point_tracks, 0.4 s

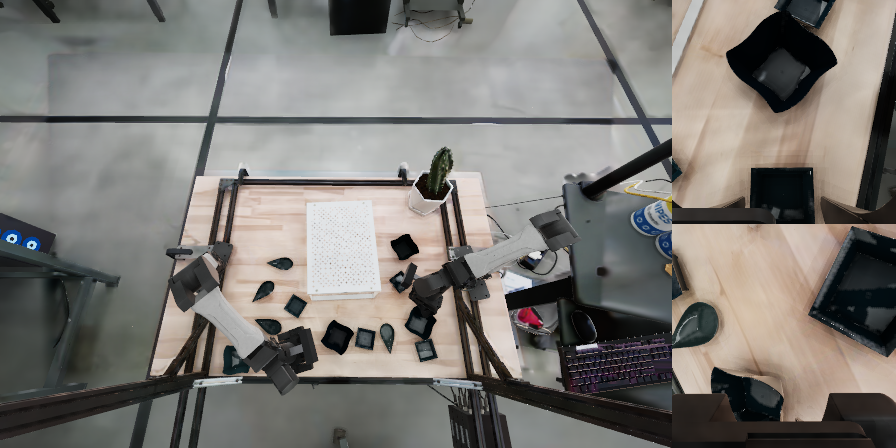R 312 304 979, -30 65 70, 44 -55 71, 25. L -133 419 937, 47 21 86, 29 88 -37, 73. Camera 1051, 0 -39 -92
0: (446.8, 295.9, 0.895)
1: (425.4, 317.5, 0.963)
2: (428.2, 307.4, 0.995)
10: (271.2, 358.6, 0.834)
11: (299.0, 366.6, 0.919)
12: (292.3, 336.9, 0.954)

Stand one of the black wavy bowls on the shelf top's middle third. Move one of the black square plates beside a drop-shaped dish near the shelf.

0: (445.6, 296.8, 0.899)
1: (425.2, 315.6, 0.976)
2: (426.4, 311.1, 0.990)
10: (271.8, 358.2, 0.839)
11: (298.8, 362.9, 0.928)
12: (293.6, 340.0, 0.955)
